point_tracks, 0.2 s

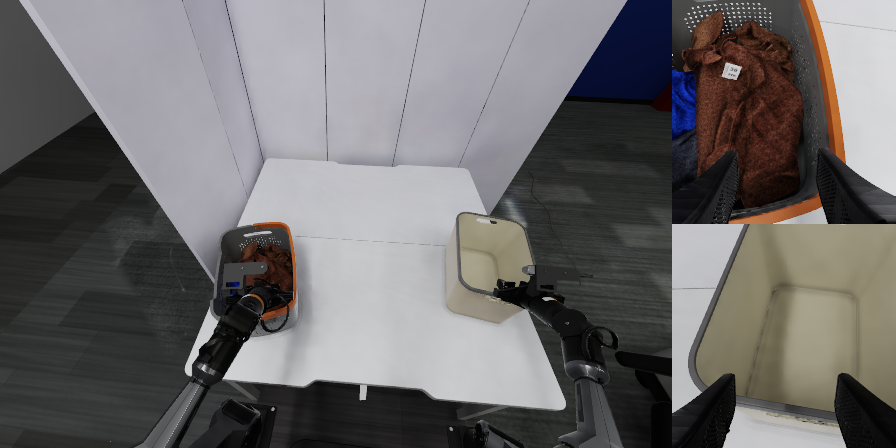R 494 170 741, 6 -18 98, 99 10 -4, 56. L -193 179 728, -7 -3 100, 100 -5 6, 46. Camera 960, 1 -66 -75
0: (542.2, 305.1, 0.623)
1: (498.0, 283.0, 0.742)
2: (525.9, 286.0, 0.739)
10: (255.7, 303.5, 0.608)
11: (278.1, 288.4, 0.730)
12: (254.0, 289.8, 0.726)

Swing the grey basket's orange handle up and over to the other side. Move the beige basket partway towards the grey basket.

0: (548.8, 294.4, 0.643)
1: (506.5, 273.7, 0.763)
2: (533.7, 277.3, 0.758)
10: (264.3, 292.6, 0.628)
11: (284.1, 279.2, 0.750)
12: (260.7, 281.2, 0.745)
